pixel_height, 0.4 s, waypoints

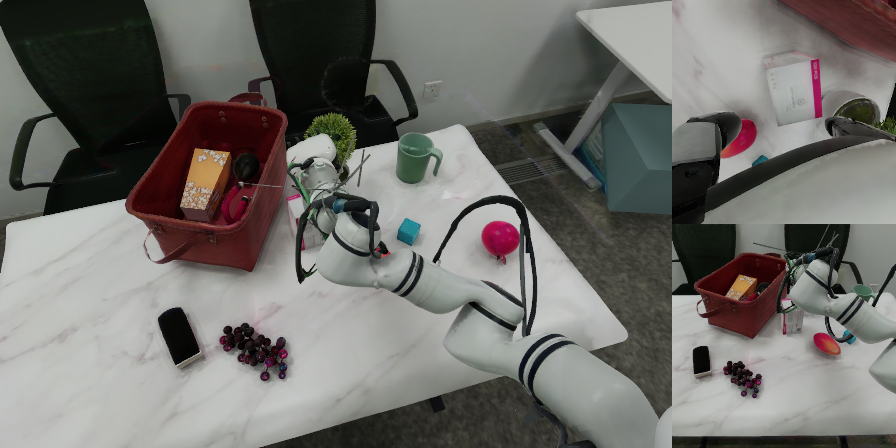R -45 592 507, 0 99 14, -21 -14 97, 84, tips 7 35 159, 4 144 168, -5 87 92, -23 87 84, -42 90 82. Camera 764, -1 81 59, 100 1 0

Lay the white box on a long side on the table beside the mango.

R301198155499484482506t500500500
